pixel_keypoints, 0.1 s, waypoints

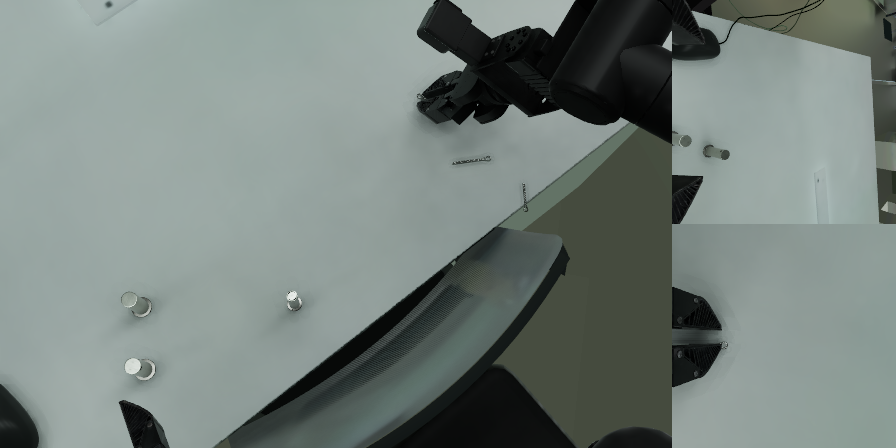R 132 -171 1060, -40 2 92, 46 -86 22, 14. L -255 193 747, -43 -52 73, 86 -49 15, 108. Camera 1002, 0 -25 -97

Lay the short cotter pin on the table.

R649279475592323477604287479
